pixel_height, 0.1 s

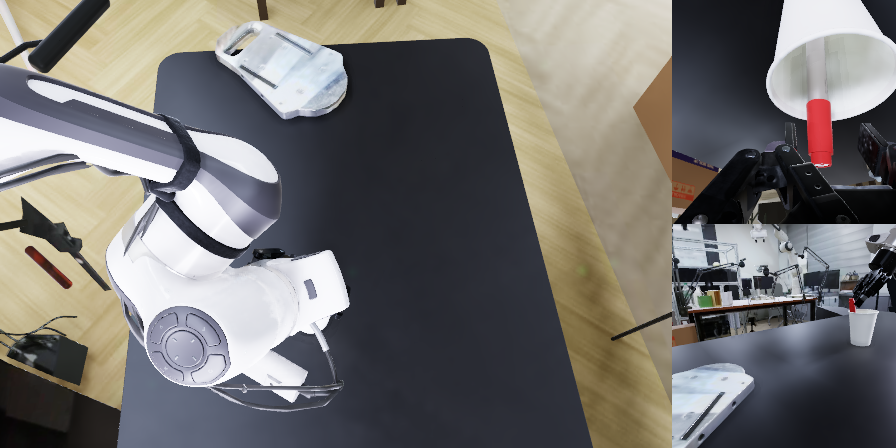R -26 700 275, 27 82 51, -86 -2 50, 50. Camera 836, 0 89 45, 100 0 0

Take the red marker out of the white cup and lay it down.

R321273134498501498458
